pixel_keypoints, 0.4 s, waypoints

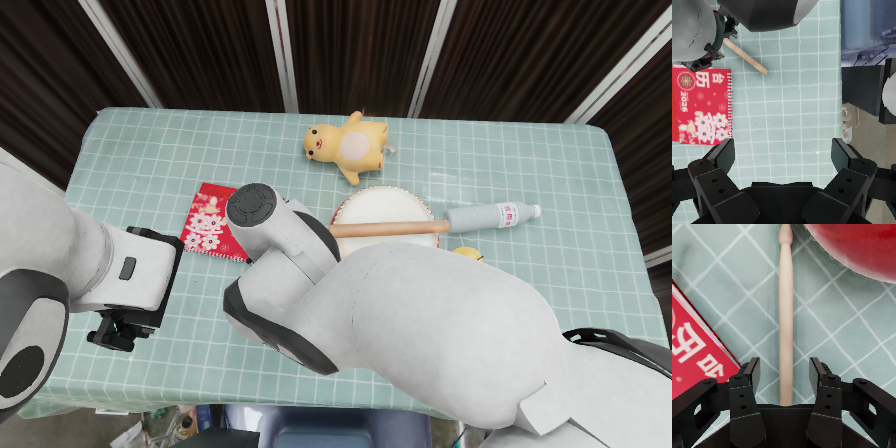R -114 92 786, 0 36 93, 69 67 -26, 45. L -250 101 506, -2 36 93, -13 92 -36, 85. Camera 827, 1 -37 -93

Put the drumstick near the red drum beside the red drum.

R442544525439551522461584521
